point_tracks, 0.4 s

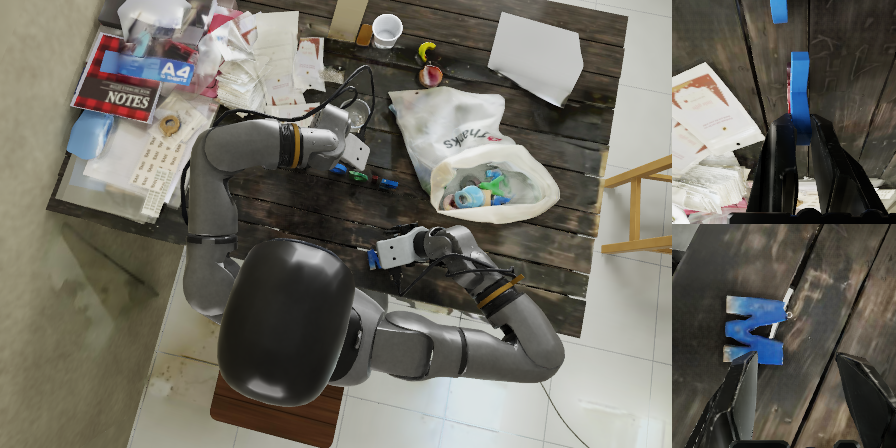R 110 44 751, -47 7 88, -21 -98 -4, 45. L -46 -139 732, -23 9 97, -31 94 -16, 9. Camera 800, 0 -16 -99
0: (430.0, 244.3, 0.645)
1: (392.6, 260.7, 0.752)
2: (386.3, 229.9, 0.750)
10: (324.9, 135.6, 0.616)
11: (310.7, 161.5, 0.730)
12: (315.3, 148.4, 0.734)

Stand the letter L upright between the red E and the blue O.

0: (429.4, 247.1, 0.656)
1: (391.7, 268.4, 0.757)
2: (387.0, 236.8, 0.763)
10: (327.8, 132.7, 0.622)
11: (312.5, 156.8, 0.736)
12: (315.1, 147.6, 0.739)
